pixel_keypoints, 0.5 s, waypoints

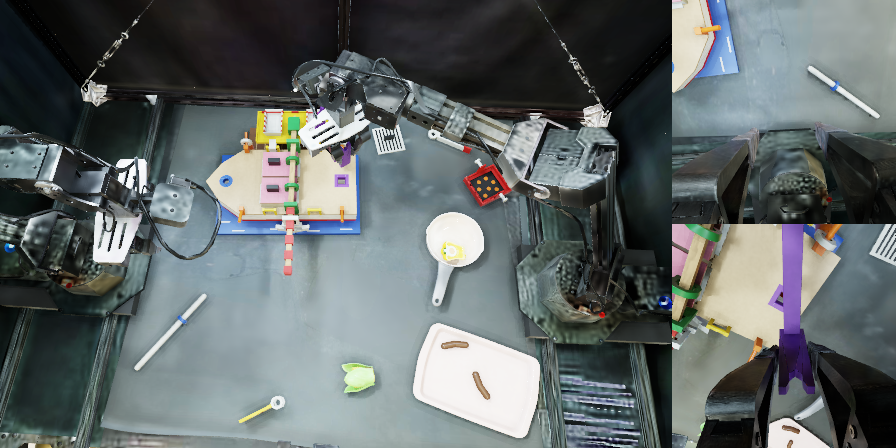R 16 -129 818, 1 36 93, 84 -51 19, 22. L -284 14 702, 16 35 92, -6 94 -35, 44. Camera 899, 0 -35 -94

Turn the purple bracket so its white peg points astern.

R504334482495393489512388482 L275468500318544499327483501
